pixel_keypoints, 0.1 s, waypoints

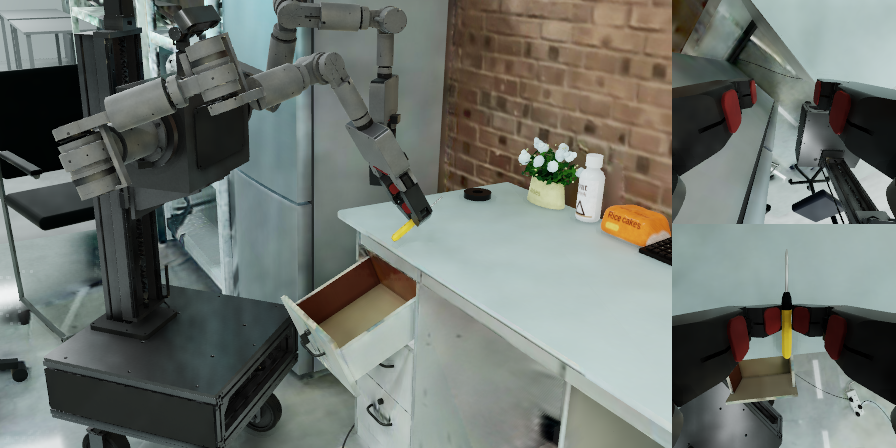R 204 -14 1851, 48 74 47, 37 32 -88, 3. L 137 -144 2207, 0 95 32, -34 30 -89, 106. Camera 687, 0 -94 -34

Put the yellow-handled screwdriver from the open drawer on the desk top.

R564452508583506507586509510 L547368500
